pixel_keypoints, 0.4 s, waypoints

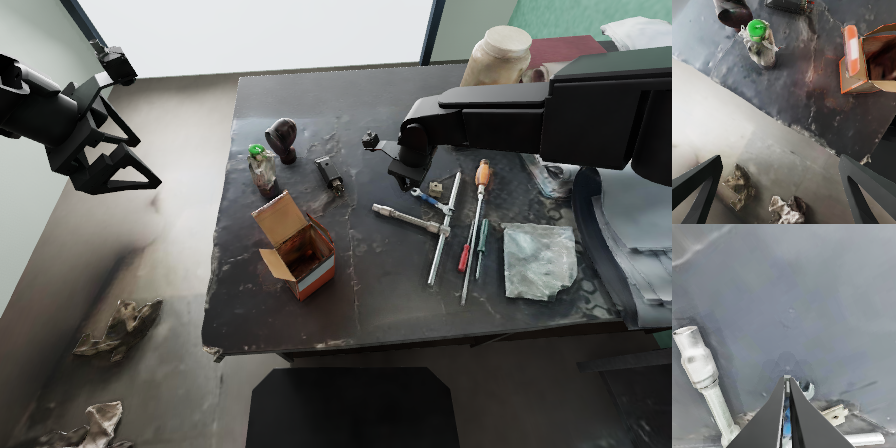R 151 -82 646, 3 52 85, 48 -76 44, 4. L -268 -88 409, 36 25 90, 58 70 -42, 91. Base. Camera 548, -2 -50 -86

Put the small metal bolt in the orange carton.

R570364355560441381560431380 L193326501318446498293369503 B500500500
